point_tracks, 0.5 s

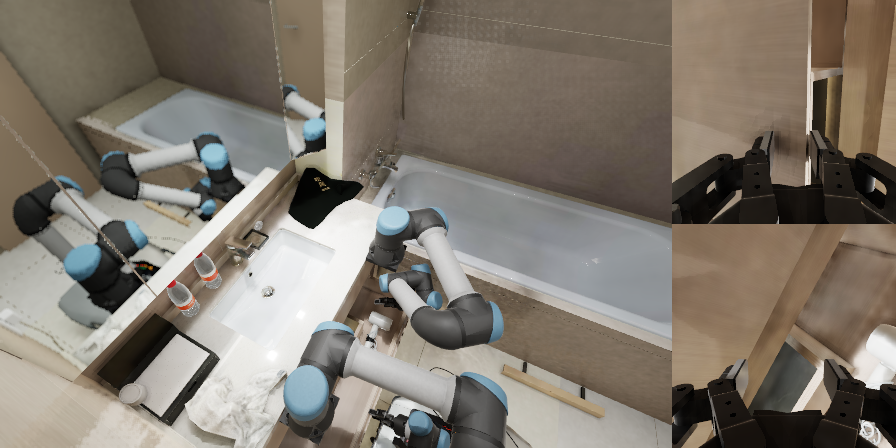R 219 378 1501, -66 21 72, 74 33 58, 60. L 161 790 1307, -77 4 64, -45 -75 -49, 29. Camera 1742, 0 -66 -75
0: (402.4, 302.5, 1.415)
1: (376.3, 301.8, 1.478)
2: (387.4, 304.9, 1.525)
10: (400.8, 425.2, 1.230)
11: (372.5, 411.9, 1.295)
12: (377.1, 417.2, 1.319)

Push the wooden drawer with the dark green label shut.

0: (402.4, 302.4, 1.415)
1: (376.4, 301.8, 1.478)
2: (387.4, 304.9, 1.525)
10: (391.7, 419.9, 1.243)
11: (364.1, 406.8, 1.307)
12: (368.7, 412.2, 1.332)
